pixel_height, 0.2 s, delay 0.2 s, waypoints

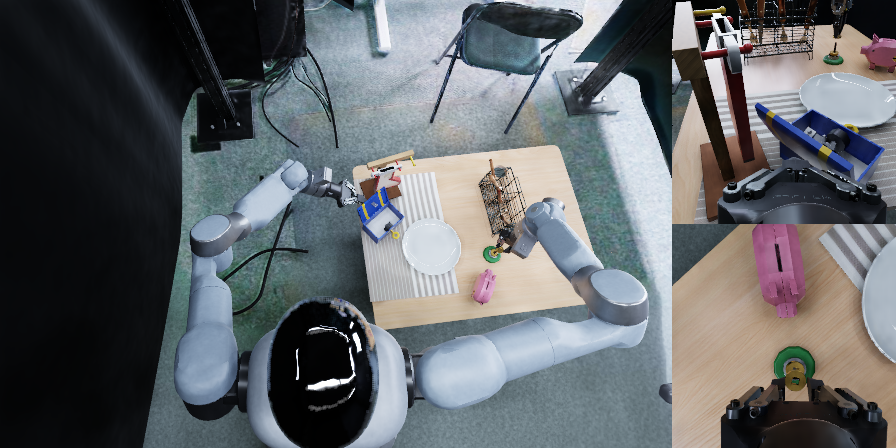R 560 1310 346, 0 100 0, -83 0 56, 23. L 121 1303 508, 82 57 -5, -6 0 -100, 0. Camera 1393, 1 95 31, 100 -1 0

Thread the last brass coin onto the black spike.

R500249076500499500487 L367202089500500500500
